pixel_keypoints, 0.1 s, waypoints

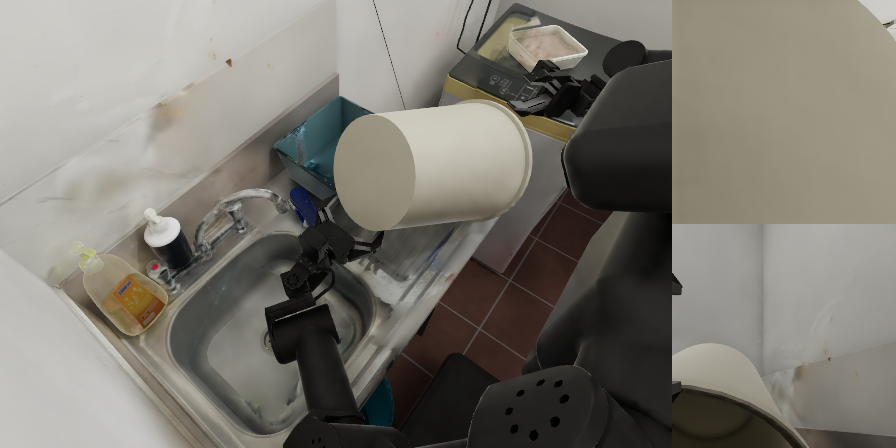R 390 -275 841, -93 7 -36, -23 66 72, 54. L 61 -35 818, 64 -73 25, 77 58 -28, 107. Camera 933, -1 -58 -81

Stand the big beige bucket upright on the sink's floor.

R726328500692299509675342500 L492540500553500501507450499
